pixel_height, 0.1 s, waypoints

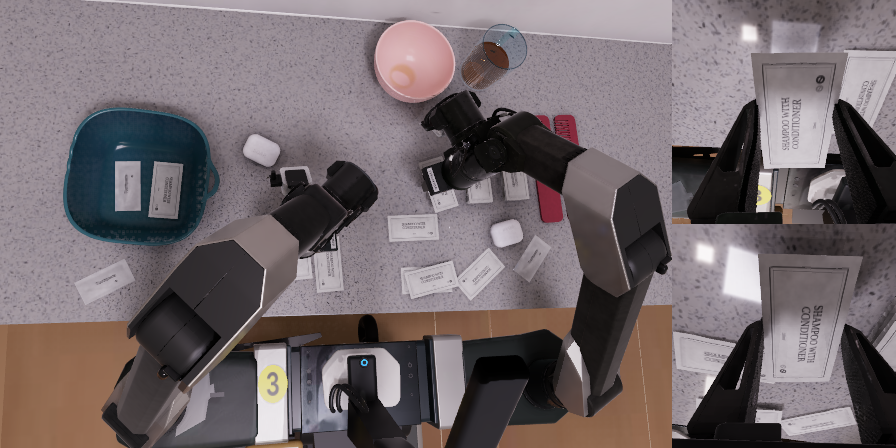R 336 813 197, 1 100 0, 95 -1 32, 46. L 78 790 81, -1 100 -2, 99 1 12, 46. Camera 857, 18 97 14, 98 -18 0

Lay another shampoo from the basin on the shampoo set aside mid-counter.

R443178040500514500489 L316251057502495500474
